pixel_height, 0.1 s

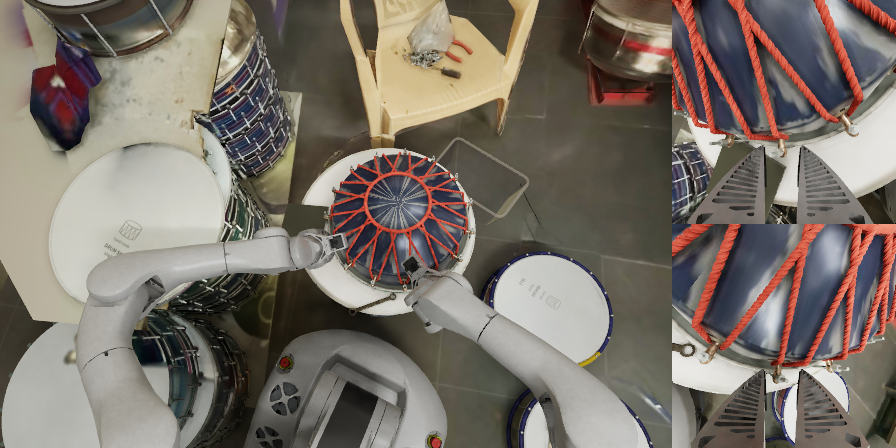R 189 1098 209, 22 92 32, 76 -37 53, 43. L -113 1122 320, 17 93 33, 23 29 -93, 44. Base. Camera 1204, -8 94 32, 100 8 0

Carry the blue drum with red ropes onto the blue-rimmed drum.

R438278107500500500502 L329242085501500499501 B500500500
